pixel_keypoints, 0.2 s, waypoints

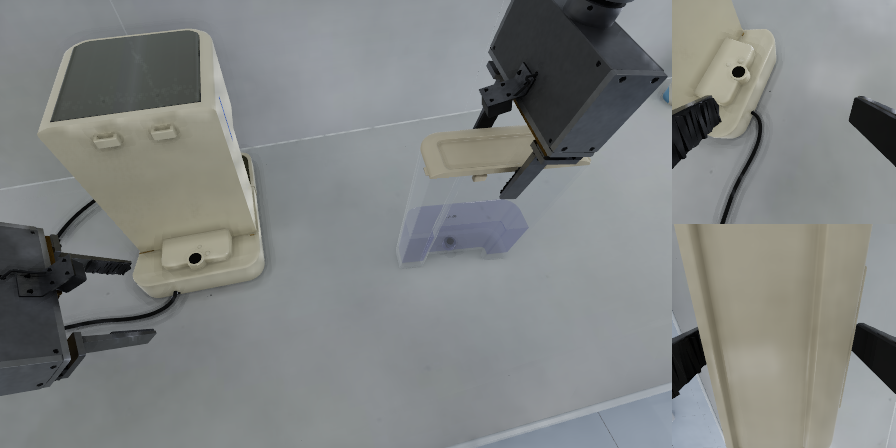R 193 -81 443, -10 56 82, -10 -83 55, 96. L -247 91 438, 53 17 83, 53 70 -48, 96. Camera 545, 0 -56 -83

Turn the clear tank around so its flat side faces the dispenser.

R713268506673449517645360495 L165614500
